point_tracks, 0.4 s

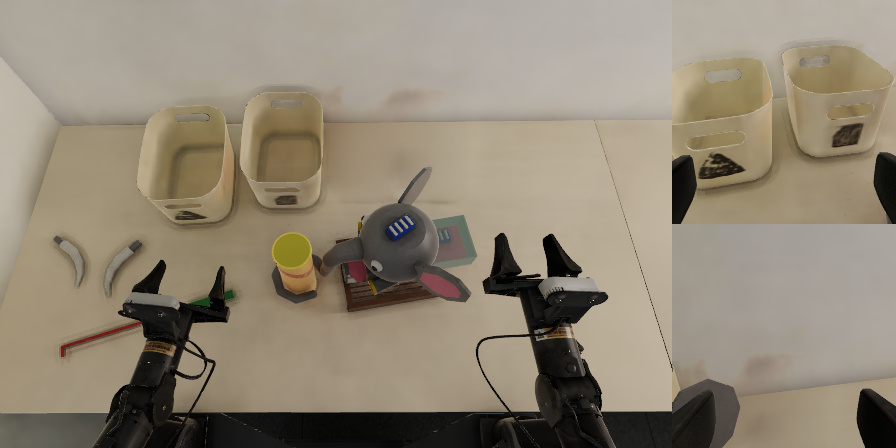R 292 28 665, -5 -90 44, 99 3 17, 74. L -246 81 735, 9 -79 61, 99 10 -1, 95. Camera 915, -1 -42 -91
0: (546.6, 320.2, 0.612)
1: (497.8, 241.8, 0.657)
2: (553.7, 243.2, 0.672)
10: (167.9, 338.5, 0.661)
11: (224.5, 275.0, 0.734)
12: (157.3, 267.9, 0.735)

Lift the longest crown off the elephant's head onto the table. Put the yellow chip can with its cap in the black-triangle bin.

0: (530.5, 303.1, 0.591)
1: (464.1, 243.0, 0.666)
2: (520.4, 233.6, 0.677)
10: (181.6, 337.3, 0.655)
11: (248.5, 286.9, 0.734)
12: (185.5, 268.2, 0.744)
